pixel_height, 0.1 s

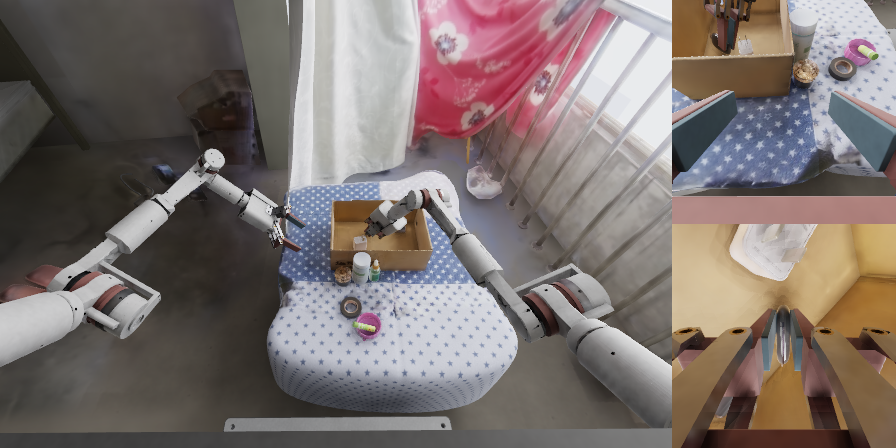R 108 813 684, -24 87 42, -65 -47 60, 13. L -102 713 576, 71 70 -7, -8 -1 -100, 78. Base. Camera 848, 0 75 66, 100 0 0

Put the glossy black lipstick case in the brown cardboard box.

R370231035500500500517 L302238135500500500500 B500500500
